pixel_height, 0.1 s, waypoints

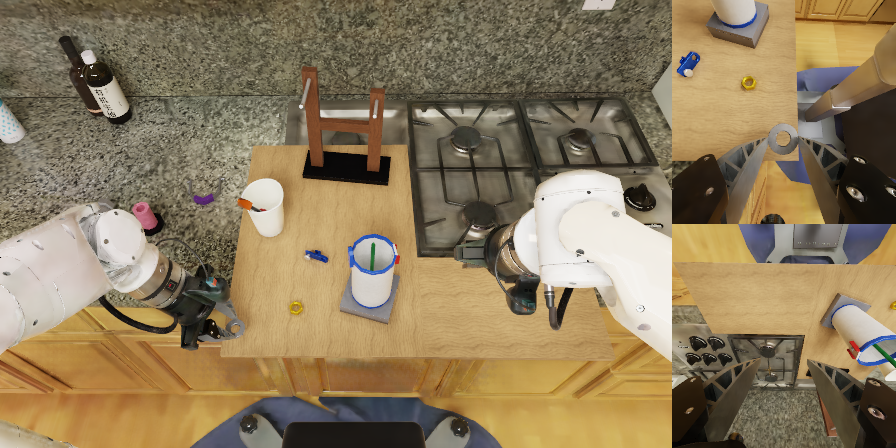R 221 633 374, 1 91 42, -100 1 1, 59. L -210 793 328, 43 90 -6, -2 -5 -100, 34. Camera 877, -2 82 57, 100 3 0

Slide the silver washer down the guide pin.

R492254244500500500501 L254301141501500500495
